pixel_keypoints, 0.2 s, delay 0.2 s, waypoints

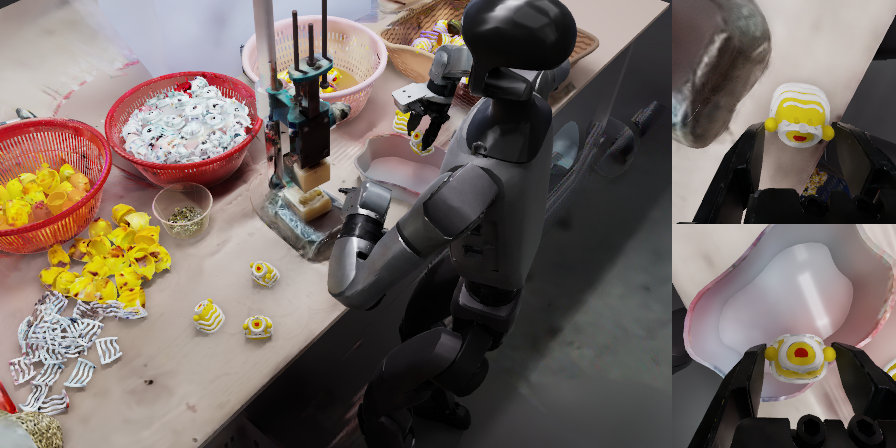R 164 -172 1409, -28 76 58, -42 -64 64, 48. L 53 49 1279, 11 43 90, 95 22 -22, 48. Camera 1004, 0 -68 -73

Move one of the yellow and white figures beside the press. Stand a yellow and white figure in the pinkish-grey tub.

R603293499588383503575360497 L524503503549552503508537504
